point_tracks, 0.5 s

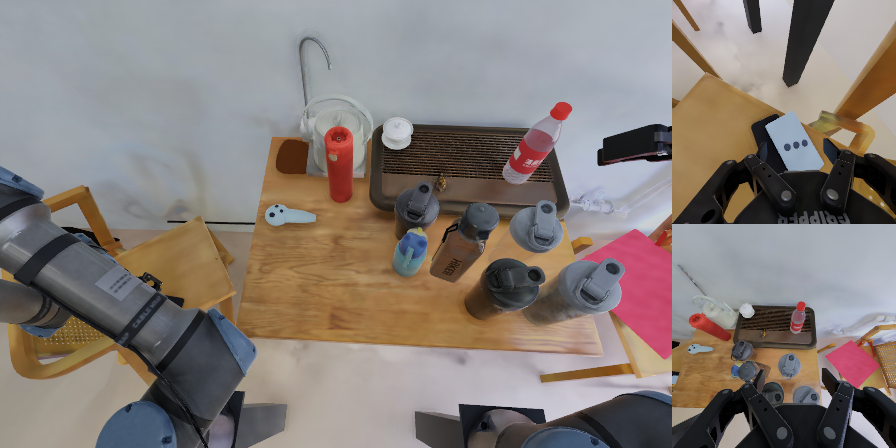R 382 -85 420, 6 -1 100, 100 0 -6, 87. L -587 273 1057, 31 70 64, -51 69 -51, 87. Camera 769, -4 -46 -88
0: (747.9, 131.3, 0.300)
1: (592.0, 157.5, 0.423)
2: (681.0, 156.5, 0.417)
10: (125.3, 287.5, 0.980)
11: (138.6, 323.4, 1.029)
12: (165.3, 295.8, 1.084)

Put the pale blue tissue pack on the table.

10: (132.5, 293.0, 0.983)
11: (129.5, 327.2, 1.031)
12: (165.7, 318.1, 1.049)
